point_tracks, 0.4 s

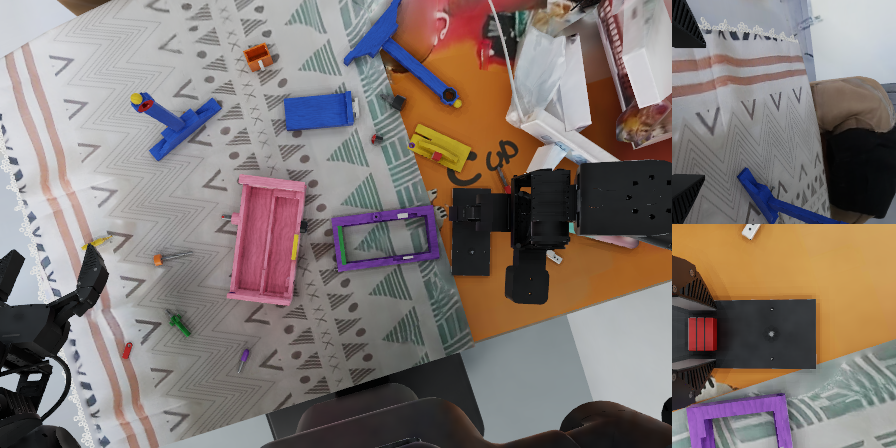R 248 -17 790, -1 -1 100, -100 -2 -1, 48. L -427 28 682, -8 -80 59, 100 -8 2, 108. Camera 808, 1 1 -100
0: (500.0, 213.5, 0.670)
1: (493.4, 214.9, 0.791)
2: (455.4, 214.1, 0.790)
10: (34.1, 313.9, 0.611)
11: (101.2, 239.0, 0.683)
12: (17.5, 245.5, 0.680)

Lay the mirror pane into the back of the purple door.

0: (499.4, 213.6, 0.673)
1: (481.2, 214.9, 0.793)
2: (467.0, 214.6, 0.793)
